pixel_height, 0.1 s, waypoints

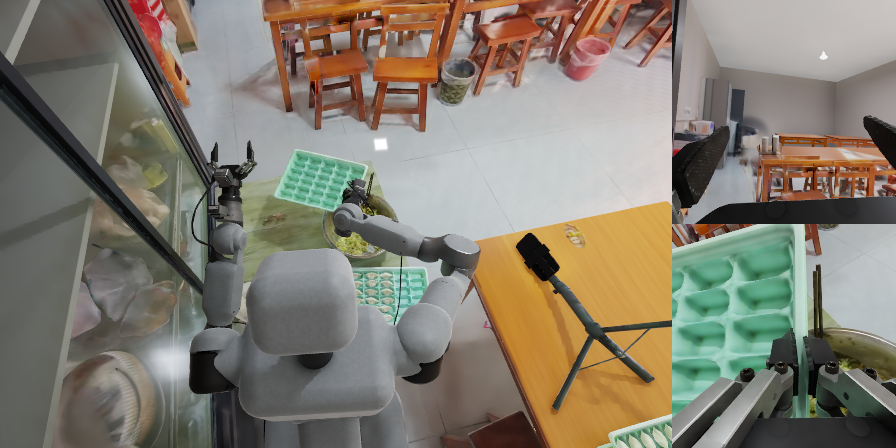R 59 1123 845, 16 59 79, 93 16 -32, 8. L -328 771 767, 2 -39 92, 99 -13 -7, 100. Camera 1380, -2 85 52, 100 3 0

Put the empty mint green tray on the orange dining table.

R394171317514516492492 L233141609500500500500
